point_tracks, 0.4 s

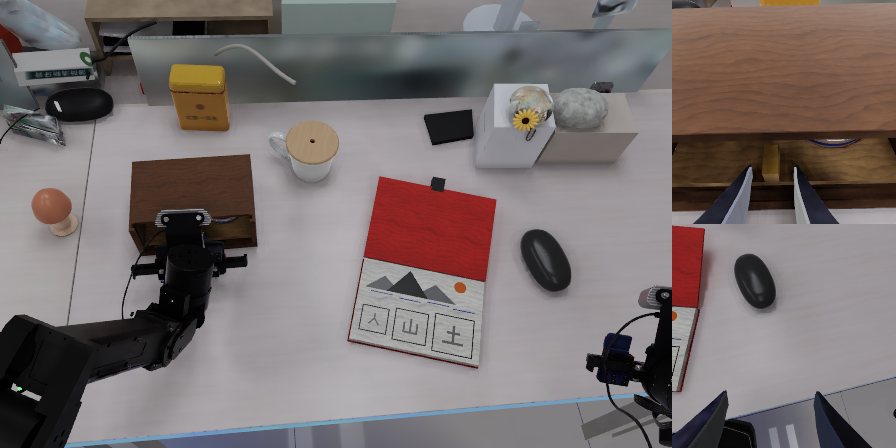R 382 159 743, 4 -17 98, 99 16 -2, 59. L -232 24 938, -14 -54 83, 99 -6 12, 30. Camera 865, 7 -50 -86
0: (683.0, 389.1, 0.625)
1: (601.4, 342.2, 0.743)
2: (662.5, 352.3, 0.742)
10: (188.3, 285.1, 0.838)
11: (209.6, 237.8, 0.941)
12: (178.0, 239.8, 0.935)

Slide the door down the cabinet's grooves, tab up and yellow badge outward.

0: (683.0, 389.0, 0.624)
1: (601.3, 342.1, 0.743)
2: (662.6, 352.2, 0.742)
10: (174.9, 307.0, 0.806)
11: (209.1, 257.9, 0.914)
12: (155.3, 261.8, 0.903)
